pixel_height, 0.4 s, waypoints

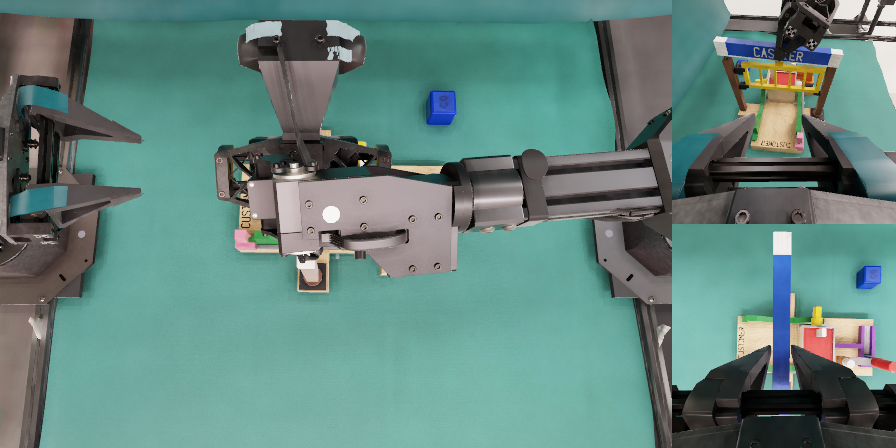R -33 454 168, -4 87 49, 100 4 2, 17. L -207 425 155, 93 36 8, 8 0 -100, 49. Camera 673, 0 98 22, 100 0 0

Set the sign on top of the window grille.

R307160218496500500483 L129164248500500500501
